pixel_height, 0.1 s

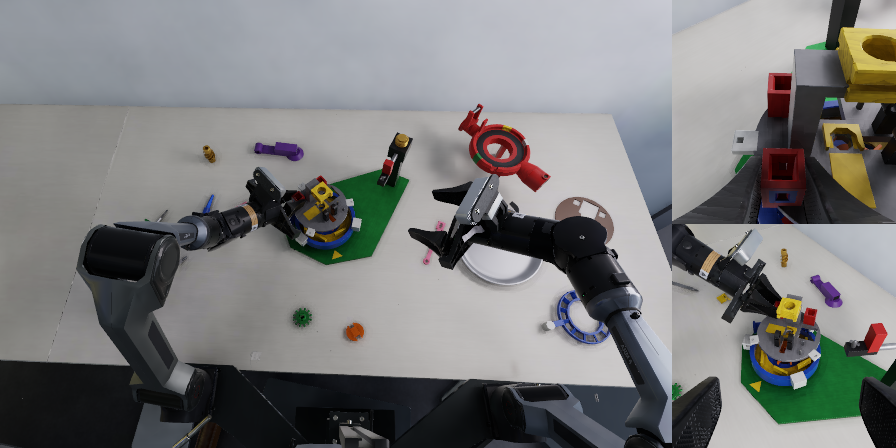R 154 593 293, -74 50 46, 53 1 85, 79. L -91 781 423, 63 52 58, 65 4 -76, 22. Camera 871, 0 91 42, 100 0 0

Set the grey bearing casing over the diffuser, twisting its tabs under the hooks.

R429214278500500500501 L300205081498506495488
